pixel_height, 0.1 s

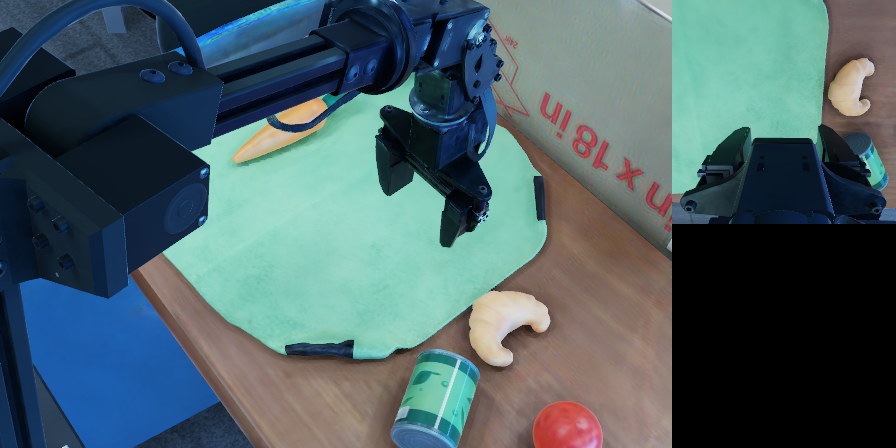R 63 497 386, 0 100 -1, 63 -1 -77, 50. Camera 590, 0 80 59, 100 0 0

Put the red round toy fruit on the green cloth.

R454233093501500501501
